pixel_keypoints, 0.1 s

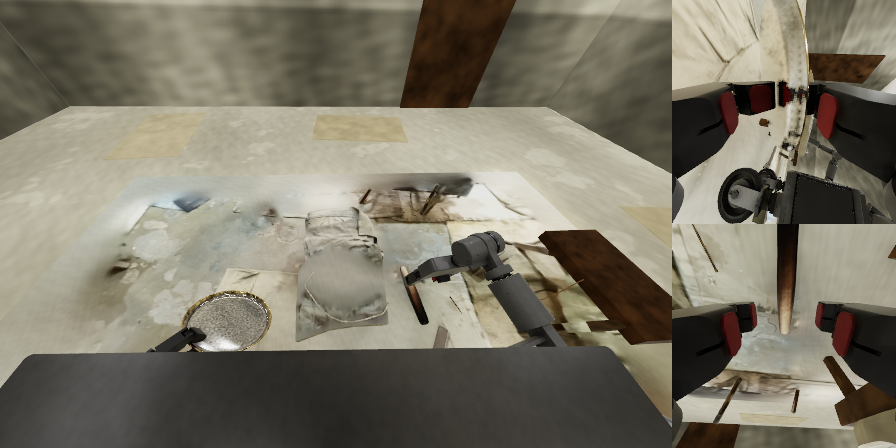R 384 249 964, -6 45 89, -99 12 -12, 106. L -462 381 763, 55 -44 71, 15 -79 -60, 2. Base. Camera 1030, 2 -67 -74

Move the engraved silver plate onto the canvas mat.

R597573503598580503572586503 L337704512373658515374661507 B500500500
